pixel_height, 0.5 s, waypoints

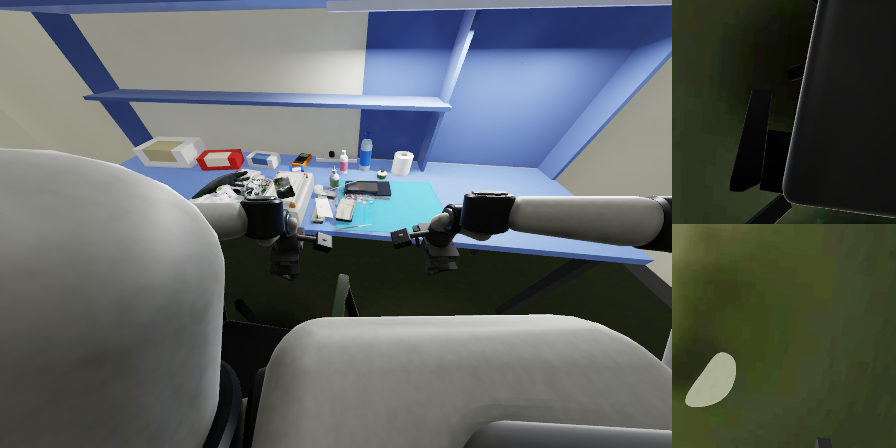R 244 437 299, 2 100 4, 0 -4 100, 90. L -122 445 291, -1 100 2, 1 2 -100, 89. Base. Camera 575, 0 71 70, 100 1 0

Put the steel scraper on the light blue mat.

R425258138500500500499 L293263130500500500501 B523493521
